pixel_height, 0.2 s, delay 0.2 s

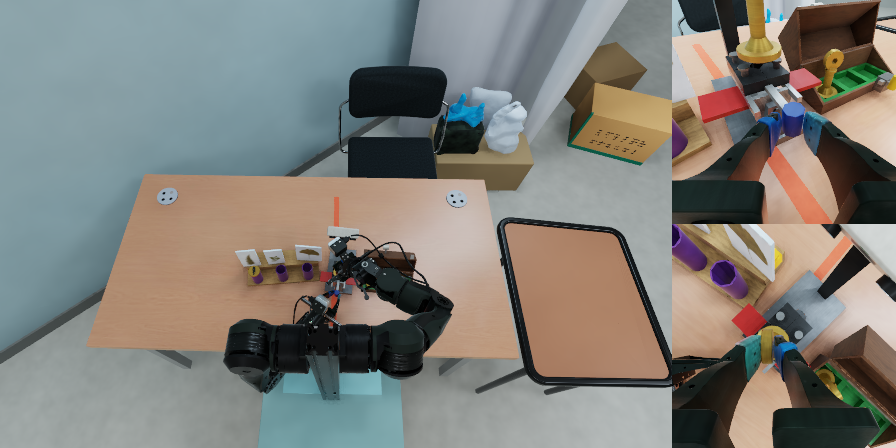R -2 1144 507, -36 82 45, 78 0 63, 8. L -15 1239 441, 57 17 80, 81 0 -58, 17. Camera 1311, -1 87 50, 100 1 0

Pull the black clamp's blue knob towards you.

R340265166500500500492 L336299072500500500483
